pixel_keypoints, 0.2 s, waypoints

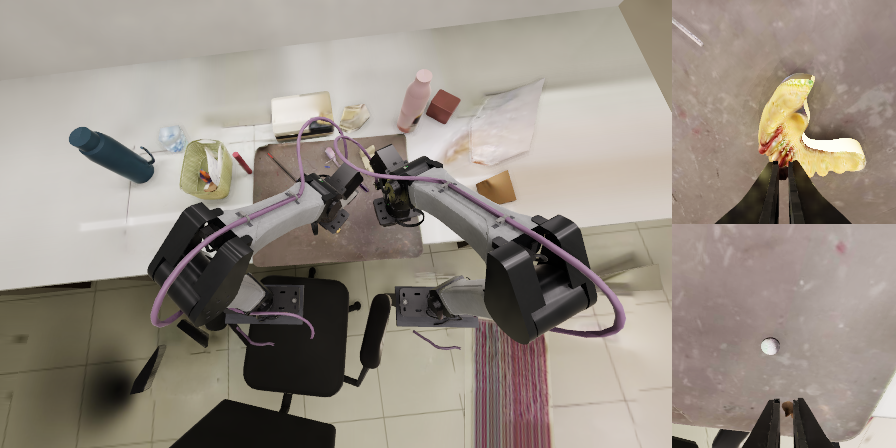R 150 -17 695, 5 27 96, 97 -25 2, 6. L -24 -21 728, 1 12 99, 77 63 -8, 5. Camera 748, -4 -25 -97

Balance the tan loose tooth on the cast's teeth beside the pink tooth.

R564467500552491500559489500 L489481507493494506488489505
